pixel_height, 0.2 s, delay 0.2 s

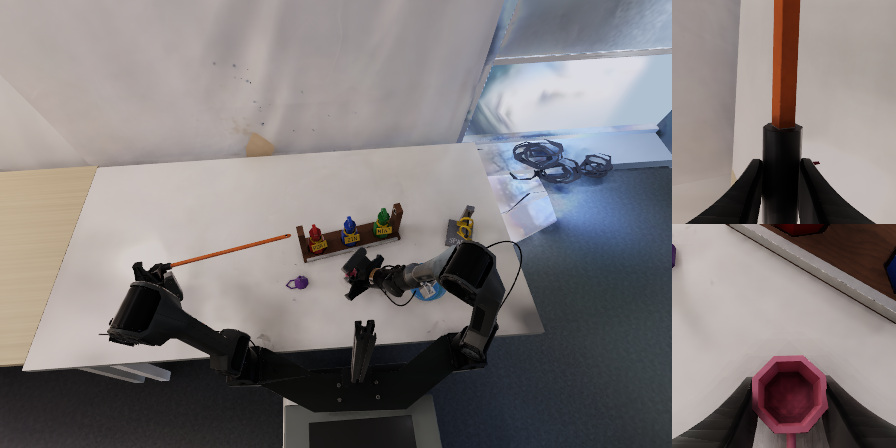R 25 1004 422, -50 77 40, 62 0 78, 36. L -526 909 401, -11 44 89, 13 90 -42, 20. Camera 1031, -2 86 52, 100 3 0

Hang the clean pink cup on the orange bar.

R353272052500500500494 L160270122500500500480
